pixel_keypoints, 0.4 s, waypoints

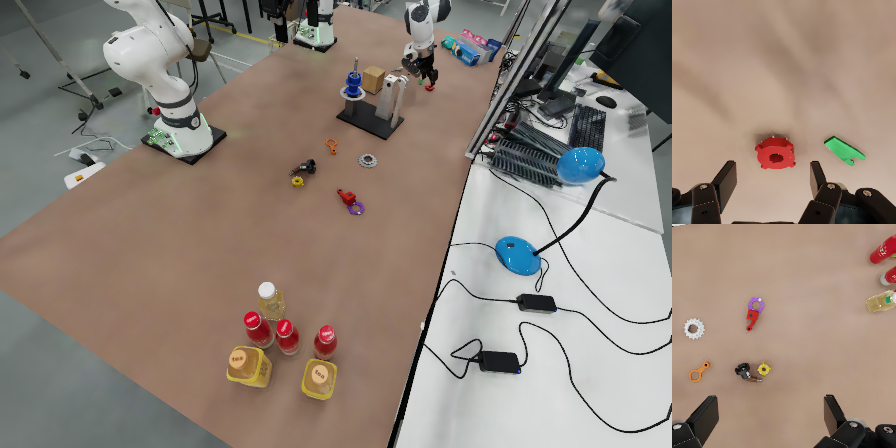R -72 -364 528, -1 60 80, -54 67 -51, 90. L 464 -718 1389, 39 31 87, -47 -75 47, 66. Camera 767, 6 -56 -83

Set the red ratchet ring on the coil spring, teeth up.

R455111500478204497445229503 L597256509589283506599294514
